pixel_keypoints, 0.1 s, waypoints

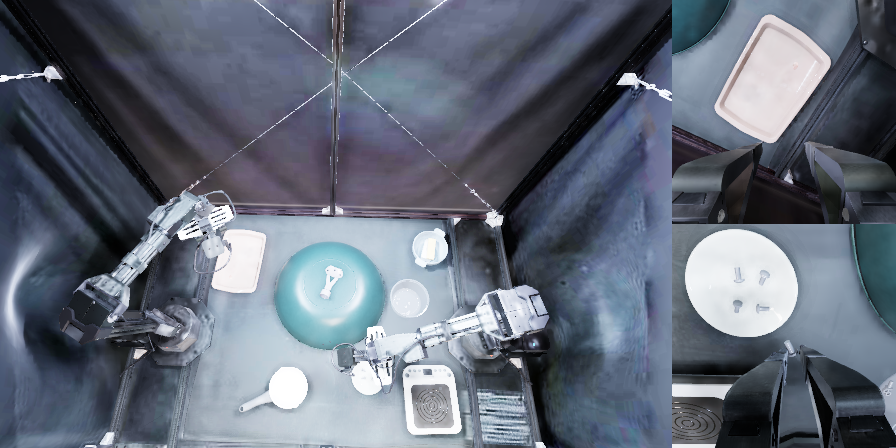R 125 394 1114, 4 42 91, -10 -90 42, 8. L -359 33 1121, -2 42 91, -89 41 -21, 35. Camera 1236, 2 -44 -90

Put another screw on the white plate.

R537713517534724516534714513 L367490500369524499389510501
